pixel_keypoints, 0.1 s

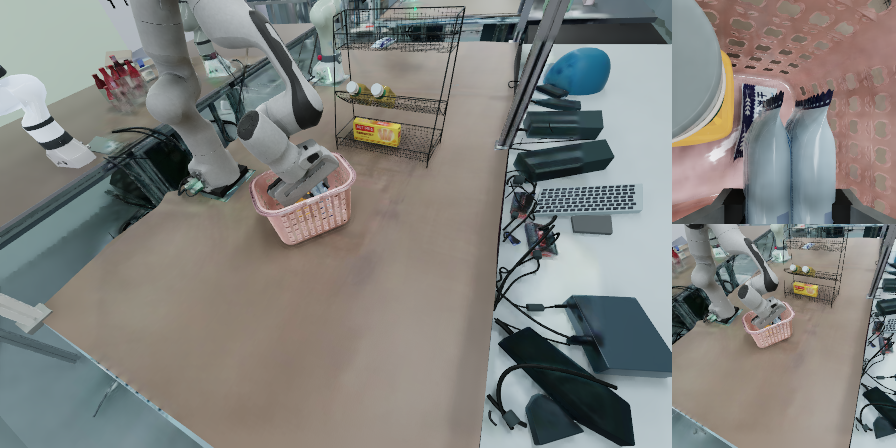R -51 -98 796, 51 43 75, 77 -61 -17, 41. Camera 655, -12 -65 -75

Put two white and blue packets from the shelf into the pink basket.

R462436536479476531492460533
